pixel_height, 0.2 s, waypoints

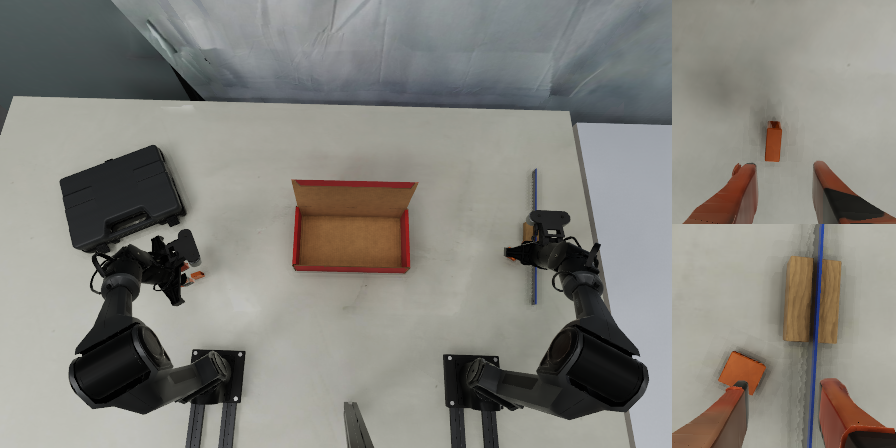R 473 899 219, 17 94 30, 98 -14 -11, 39. L -351 899 162, 18 98 1, 43 -7 -90, 32. Camera 971, 0 95 31, 100 0 0

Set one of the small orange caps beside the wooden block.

R532251080498503508501 L186275072500500500501
